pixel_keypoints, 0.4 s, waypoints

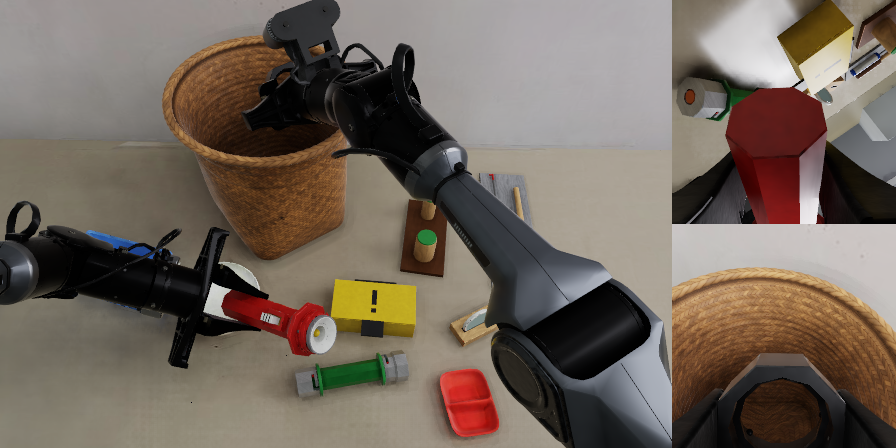R -57 -167 695, -43 -28 86, 85 -43 29, 56. L -102 105 693, 83 30 46, 27 -95 13, 34. Camera 723, 0 -63 -78

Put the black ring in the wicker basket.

R481320536433334545456320530 L322591500420616497415640503
